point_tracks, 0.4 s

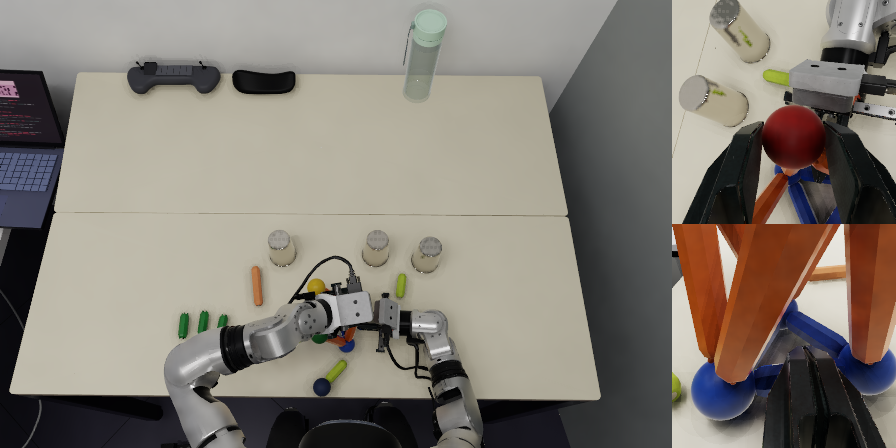R 21 188 1000, -98 -2 19, 9 -91 40, 0. L 44 140 895, 66 -4 75, 17 98 -10, 33. Camera 1020, -1 -42 -91
0: (408.5, 323.4, 0.977)
1: (346.4, 325.0, 0.996)
2: (347.3, 314.9, 1.004)
10: (314.2, 315.8, 0.805)
11: (364.0, 319.1, 0.893)
12: (358.6, 288.9, 0.898)

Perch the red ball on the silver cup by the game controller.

0: (408.9, 324.9, 0.979)
1: (346.9, 326.5, 0.999)
2: (347.9, 316.5, 1.007)
10: (314.1, 315.7, 0.803)
11: (363.0, 309.0, 0.891)
12: (360.8, 297.5, 0.893)
